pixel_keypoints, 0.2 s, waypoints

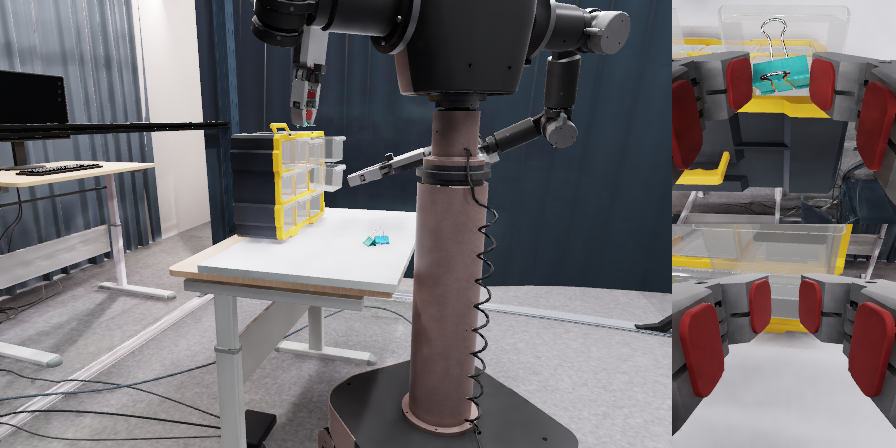R 52 -149 1553, -93 30 23, 17 -21 96, 25. L -95 -290 1291, -13 95 29, -33 23 -92, 40. Camera 355, 0 -97 -23

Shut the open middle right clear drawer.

R542420503508438500510435507 L471294502463359505469359499
